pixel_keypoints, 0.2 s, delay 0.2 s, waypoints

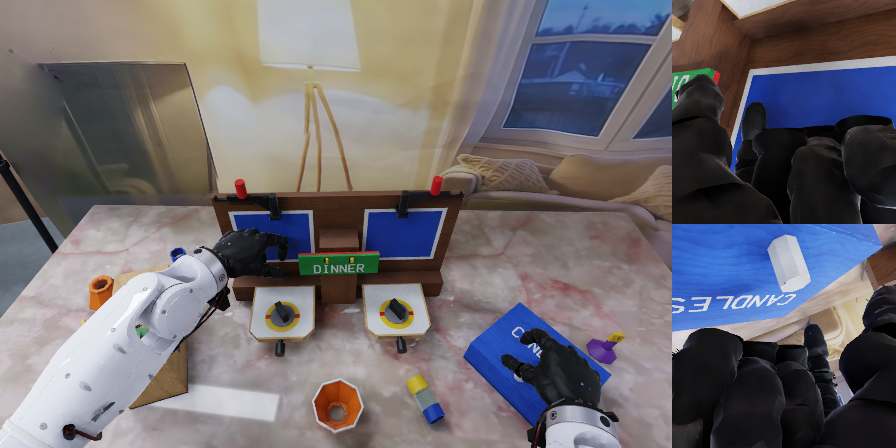R 321 225 639, -51 -13 85, -81 41 -43, 33, tips -18 -128 181, -15 -174 184, -18 -134 104, -4 -136 98, 14 -135 95. L -105 78 714, 87 34 36, -2 -70 71, 23, tips 12 137 194, 12 170 182, 1 131 108, 14 131 99, 30 132 94. Camera 723, 0 -71 -70

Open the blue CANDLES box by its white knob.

R753748494687682497667710493t500500500i500500500 L387530499448545503446574497t501501500i501499499
